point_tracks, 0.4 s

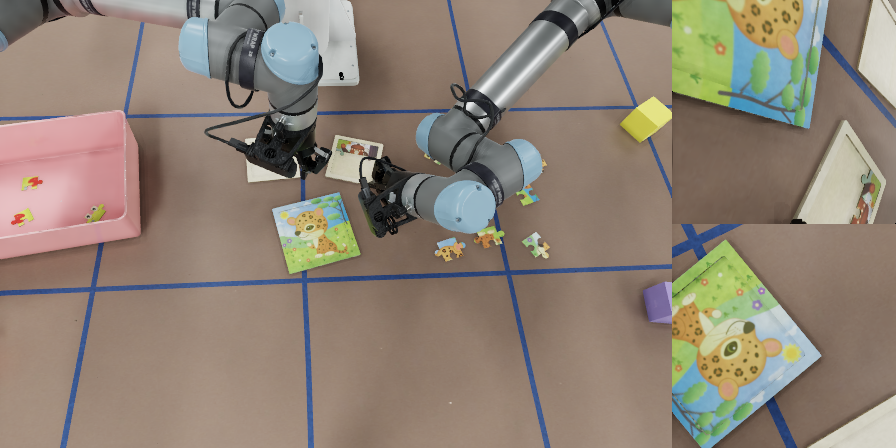R -80 -107 863, -7 41 91, -92 -37 10, 40. L 80 -84 918, -37 -20 91, -36 -87 -33, 0. Camera 815, 4 -41 -91
0: (293.9, 132.7, 0.754)
1: (309.1, 174.8, 0.860)
2: (281.3, 163.7, 0.866)
10: (403.8, 191.3, 0.809)
11: (373.0, 179.5, 0.914)
12: (376.2, 188.2, 0.921)

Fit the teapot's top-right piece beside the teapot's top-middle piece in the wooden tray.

0: (187.8, 146.3, 0.702)
1: (215.5, 192.1, 0.806)
2: (191.2, 175.0, 0.817)
10: (403.9, 191.3, 0.809)
11: (373.1, 179.5, 0.914)
12: (376.3, 188.2, 0.921)
